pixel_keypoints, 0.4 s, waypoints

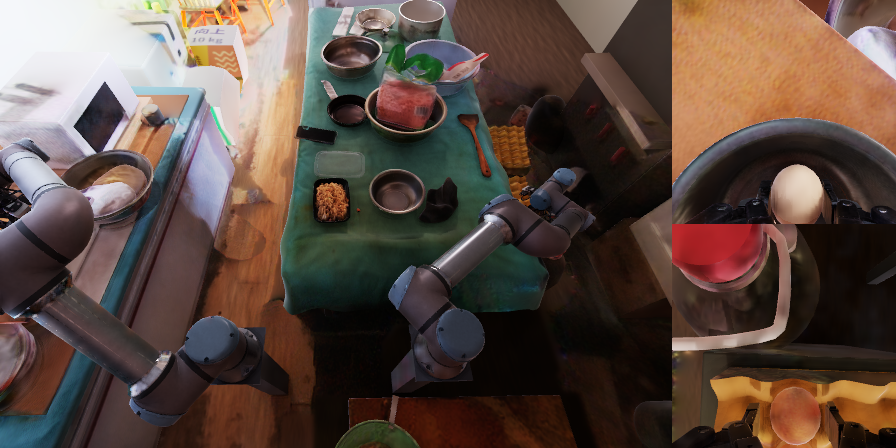R 913 -27 1564, 2 52 85, -100 4 0, 56. L -987 2 1079, 2 53 85, 78 -54 31, 42. Camera 1405, -2 -53 -85

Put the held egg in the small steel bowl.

R703471502695492502686493502 L171470504214492505190511502
